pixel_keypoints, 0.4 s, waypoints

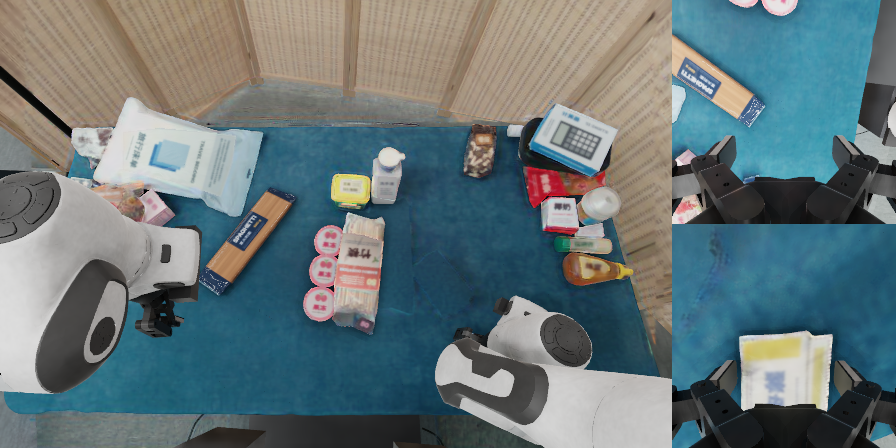R 313 276 818, 1 37 93, 88 44 -18, 85. L -247 105 598, 1 37 93, 7 93 -37, 85. Camera 879, 0 -36 -93

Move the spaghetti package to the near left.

R696681338639666364691708361 L356517730391581702366516681
